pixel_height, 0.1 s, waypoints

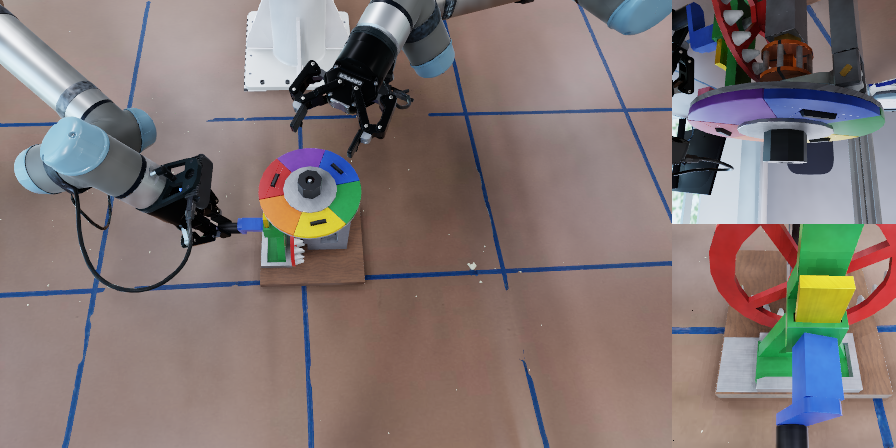R -181 745 344, 50 87 2, 4 0 -100, 23. L -1 499 365, -45 25 -86, 89 0 -46, 87. Camera 804, 4 90 43, 100 -4 0

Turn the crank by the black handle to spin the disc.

R221207092500500500478 L320143304501501499499
